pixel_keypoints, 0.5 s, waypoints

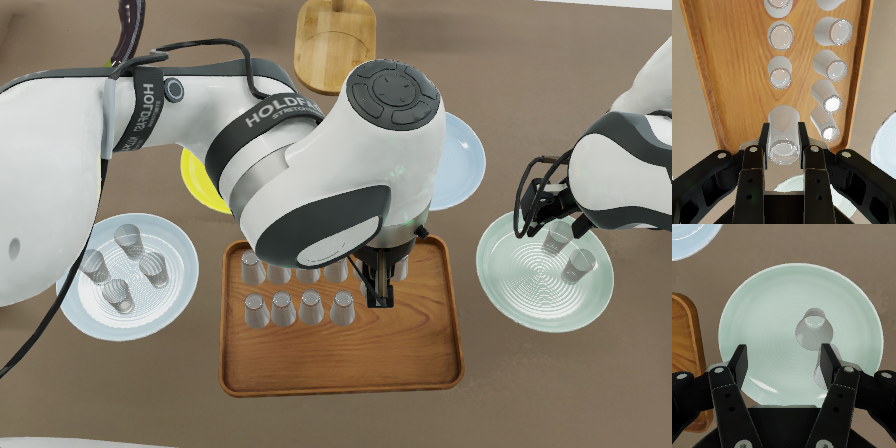R 278 7 874, -18 47 86, 98 4 19, 62. L 46 62 802, 2 45 89, -1 -89 45, 27. Camera 850, 2 -49 -87

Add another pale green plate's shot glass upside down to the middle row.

R770444501698519504755519499 L555511517545571505546595519
